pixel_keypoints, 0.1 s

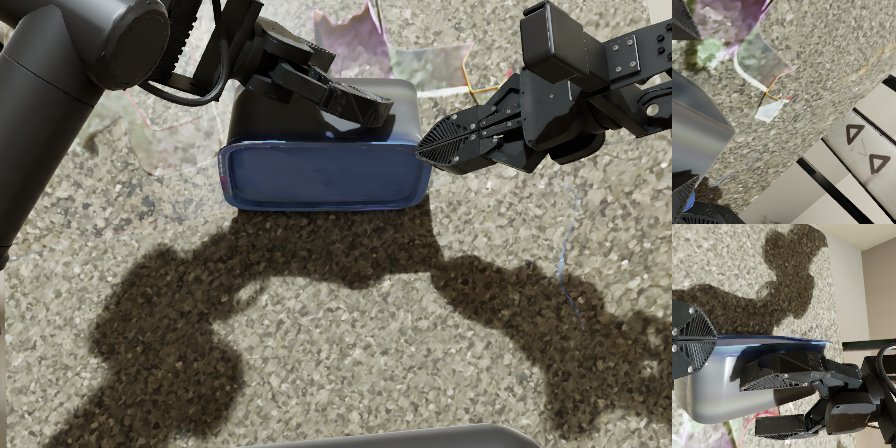R 91 -73 789, -74 22 64, 1 -94 33, 3. L 35 -134 850, 75 14 65, 50 53 -68, 108. Camera 894, 2 -23 -97

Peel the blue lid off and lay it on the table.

R711363494596423498595396495 L435276519558365523491287519
